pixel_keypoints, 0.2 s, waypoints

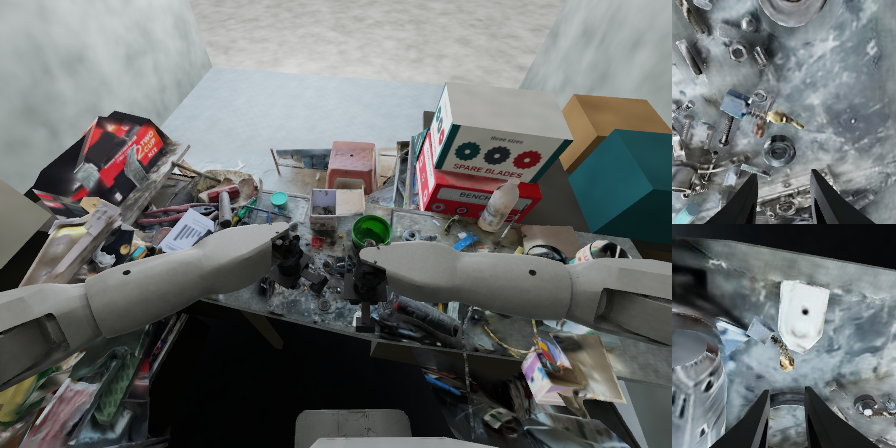R 71 202 736, 1 57 82, -100 -5 5, 21. L -117 158 773, 1 57 82, -51 71 -49, 31. Base. Head 0 55. Camera 767, -1 -57 -82

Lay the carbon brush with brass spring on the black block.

R530587507532614507520613506 L452556504454594506463575501 B500500500
